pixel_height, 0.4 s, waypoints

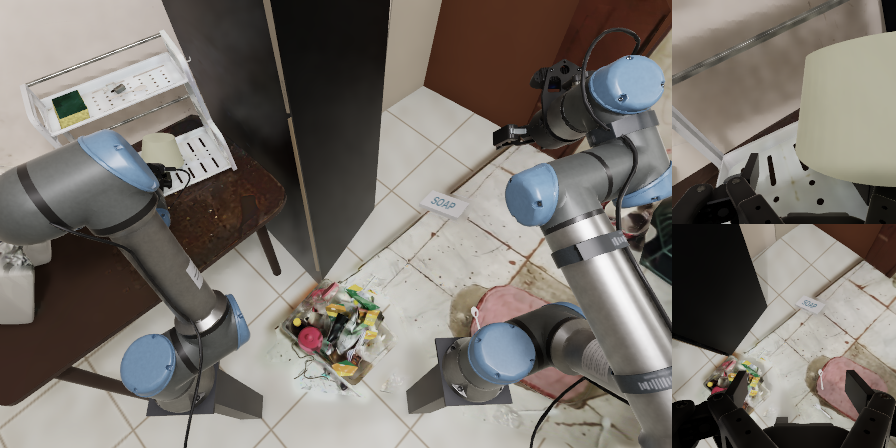R 369 634 544, -2 89 45, 100 1 2, 87. L -624 979 760, -46 33 83, 86 41 31, 79. Camera 1048, -2 87 49, 100 2 0

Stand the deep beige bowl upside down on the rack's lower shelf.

L147177056482508486499
